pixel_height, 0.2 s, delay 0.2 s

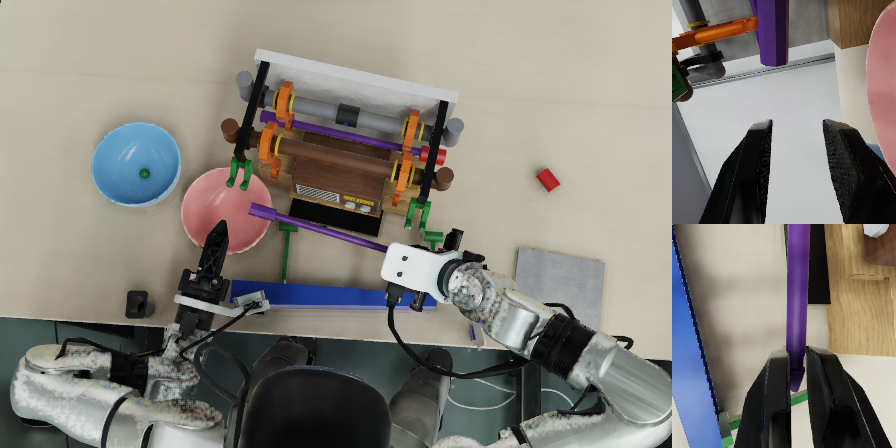R 101 856 182, -43 79 44, 29 -34 89, 9. L -151 817 208, 27 -6 96, -19 98 11, 29. Camera 940, 0 97 26, 100 0 0

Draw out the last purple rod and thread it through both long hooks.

R391250083496502501491 L223231123500500500499
